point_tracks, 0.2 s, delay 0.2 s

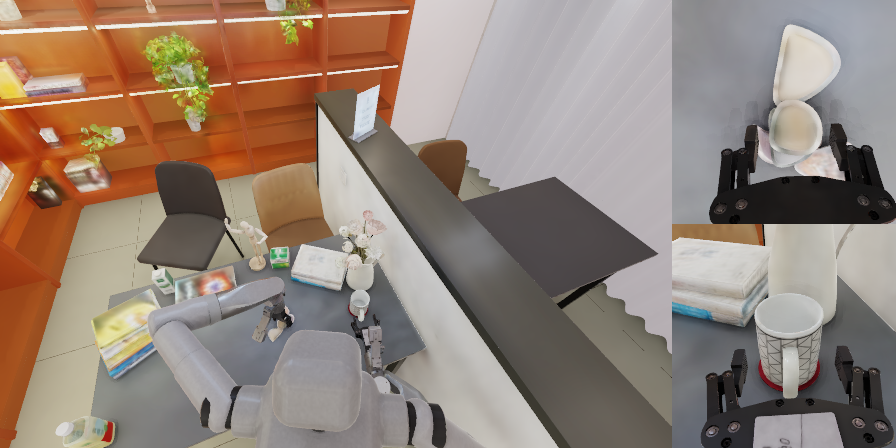R 110 367 1084, -11 -64 76, 99 -6 9, 69. L -223 399 1159, -2 66 75, -90 -34 27, 56. Camera 1176, 3 -66 -75
0: (371.1, 350.2, 0.992)
1: (353.4, 320.7, 1.080)
2: (376.1, 318.6, 1.088)
10: (277.8, 308.5, 1.070)
11: (273.8, 317.2, 1.170)
12: (289.6, 325.4, 1.149)

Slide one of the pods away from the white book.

0: (371.1, 350.2, 0.992)
1: (353.2, 320.7, 1.080)
2: (376.2, 318.5, 1.088)
10: (278.1, 309.0, 1.076)
11: (274.0, 317.7, 1.176)
12: (289.6, 325.7, 1.156)
